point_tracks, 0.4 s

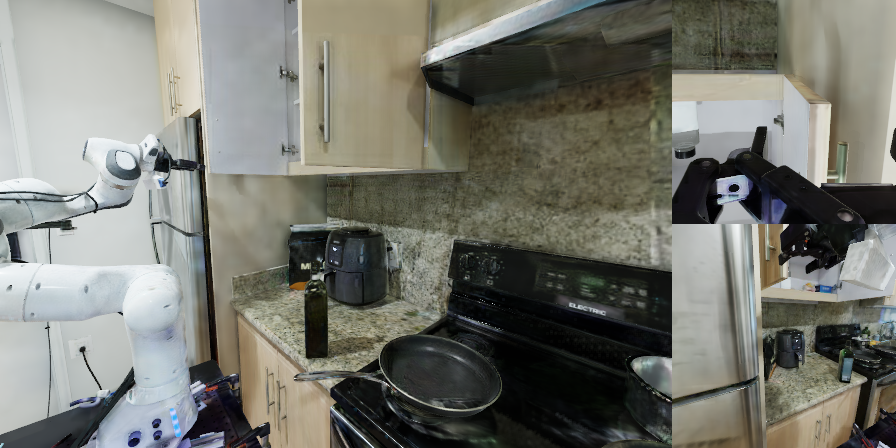R -545 -221 1100, 61 2 79, -78 -8 61, 88. Camera 544, 0 -99 -14
0: (166.7, 162.7, 1.006)
1: (206.4, 168.1, 1.067)
2: (193.5, 169.1, 1.133)

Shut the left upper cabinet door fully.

0: (176.2, 163.2, 1.025)
1: (214.7, 168.4, 1.086)
2: (201.5, 169.4, 1.153)
